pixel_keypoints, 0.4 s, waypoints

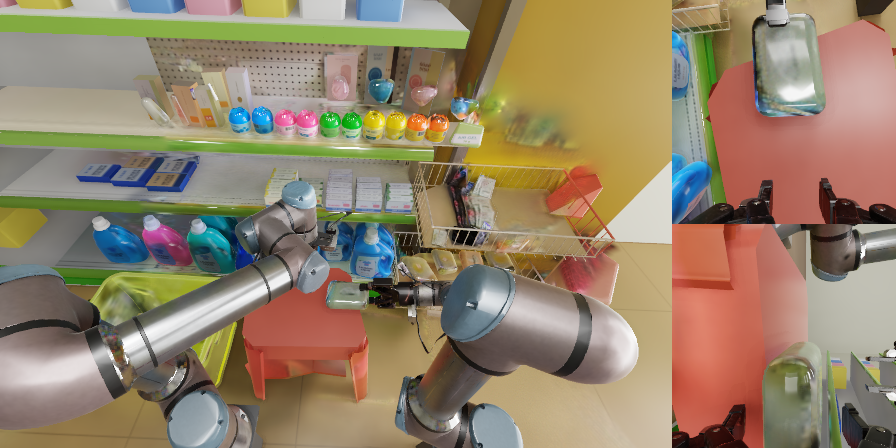R 85 225 957, -97 6 23, -20 -69 -69, 78. L -90 145 891, -2 69 72, -18 71 -69, 40. Camera 1320, 2 -69 -72

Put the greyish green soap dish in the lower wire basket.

R563604501527616503523590496 L468534500468583503473562496
